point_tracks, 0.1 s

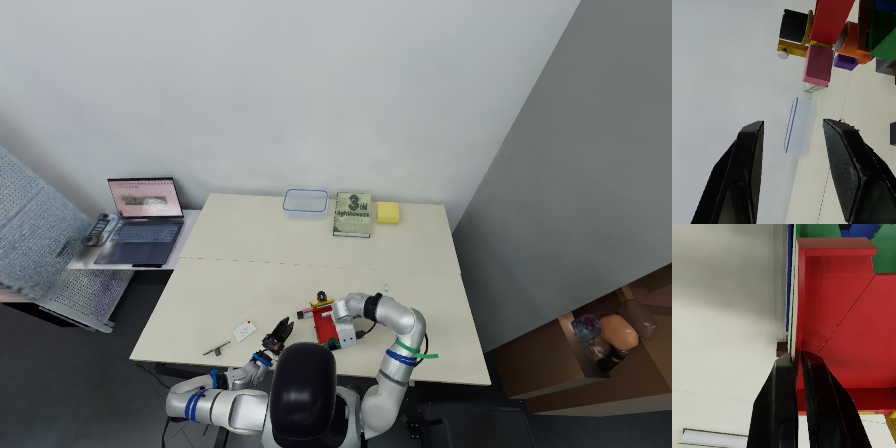R 13 307 900, -4 44 90, -97 21 -14, 2. L -152 318 897, 54 -71 45, 22 63 74, 31. Camera 1021, -2 -62 -79
0: (342.1, 313.4, 0.793)
1: (343.4, 318.0, 0.902)
2: (336.7, 319.8, 0.899)
10: (264.8, 357.0, 0.843)
11: (291.7, 325.3, 0.916)
12: (286.2, 319.5, 0.878)

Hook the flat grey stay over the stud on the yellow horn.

0: (342.2, 313.4, 0.793)
1: (343.1, 318.1, 0.902)
2: (337.1, 319.7, 0.899)
10: (262.2, 362.7, 0.827)
11: (286.3, 327.5, 0.905)
12: (278.2, 321.2, 0.869)
